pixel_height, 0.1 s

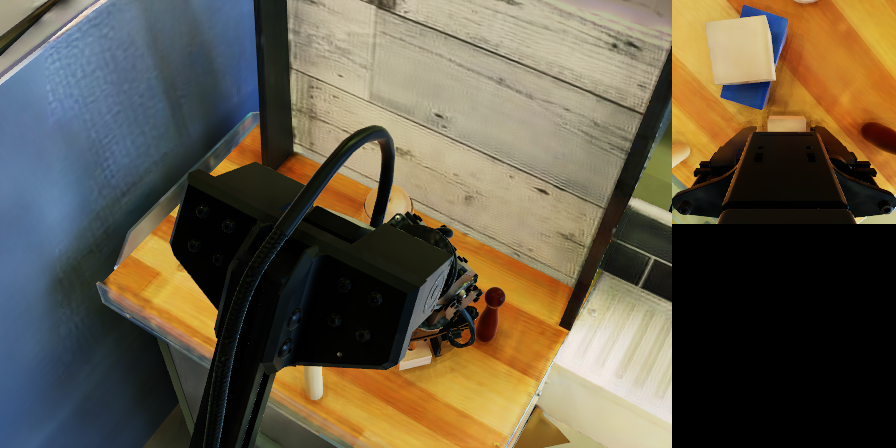R 65 646 363, -6 98 20, 97 0 25, 44. Camera 667, 0 79 61, 100 0 0

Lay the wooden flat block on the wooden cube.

R410348017501500500501
